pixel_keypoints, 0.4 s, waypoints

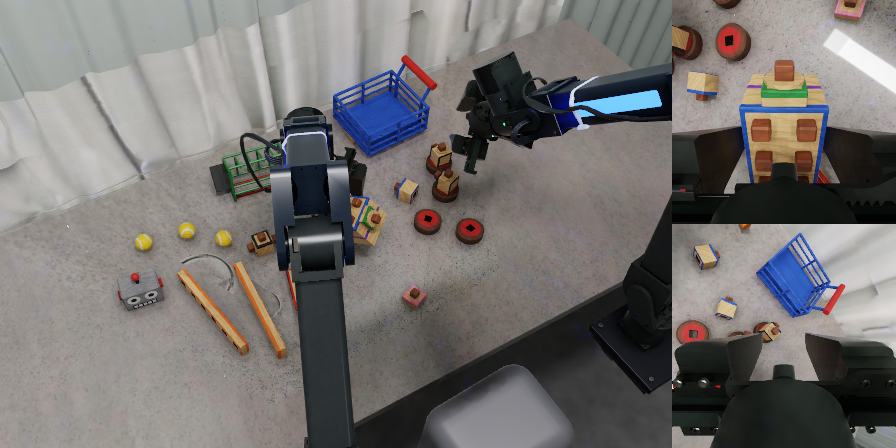R 207 -172 1142, -30 -8 95, 24 -97 0, 45. L 26 -17 1163, 38 42 82, -38 88 -28, 63. Camera 1037, -1 -59 -81

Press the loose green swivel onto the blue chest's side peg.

R683334494641378495652320499 L517447497521517503531487498
